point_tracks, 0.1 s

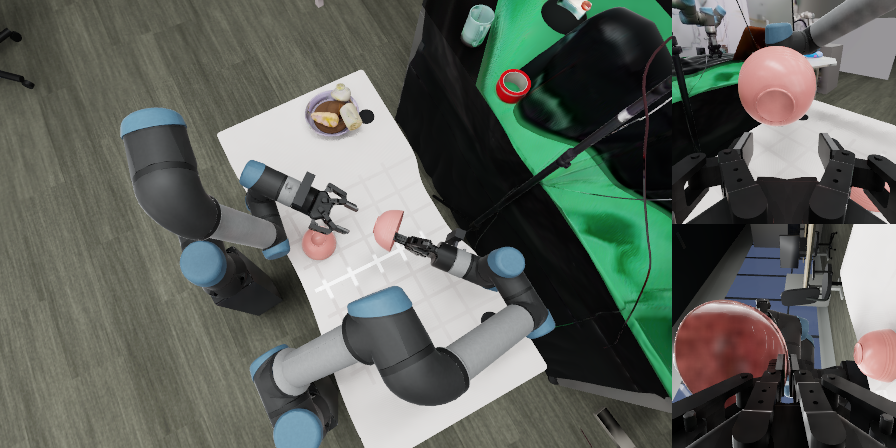R 176 41 1089, -92 -38 6, -3 23 97, 4. L 34 -13 1057, 90 42 12, -37 89 -26, 58. Camera 1267, -1 -28 -96
0: (439.9, 255.1, 1.082)
1: (400.2, 237.7, 1.077)
2: (398.6, 239.4, 1.101)
10: (308.1, 200.4, 1.043)
11: (343.2, 232.1, 1.047)
12: (353.8, 206.4, 1.068)

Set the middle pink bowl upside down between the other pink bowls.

0: (441.8, 258.8, 1.092)
1: (404.1, 241.0, 1.075)
2: (401.9, 242.0, 1.094)
10: (324.7, 205.7, 1.054)
11: (360.9, 235.1, 1.030)
12: (371.6, 209.0, 1.050)
